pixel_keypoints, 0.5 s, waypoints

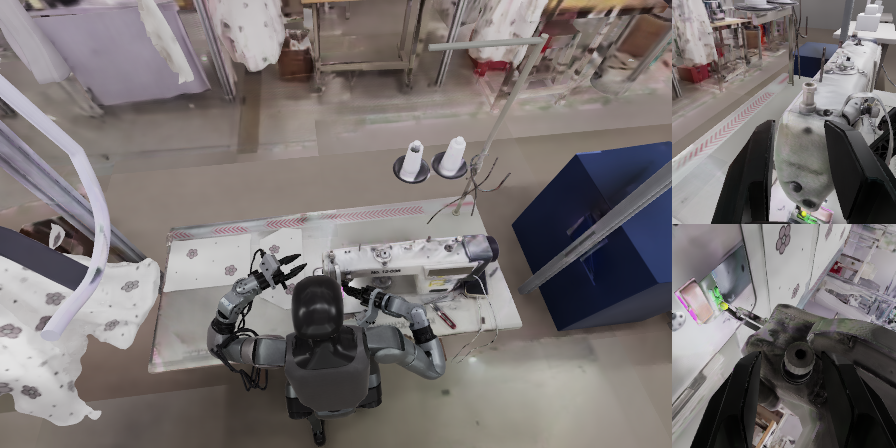R 41 209 1094, -79 -13 61, -51 -41 -75, 35. L -101 106 998, 85 -43 30, 52 73 -44, 29. Camera 1169, -1 -52 -85

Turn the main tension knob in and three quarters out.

R567615472534604470528598475 L427585500470567498460544502
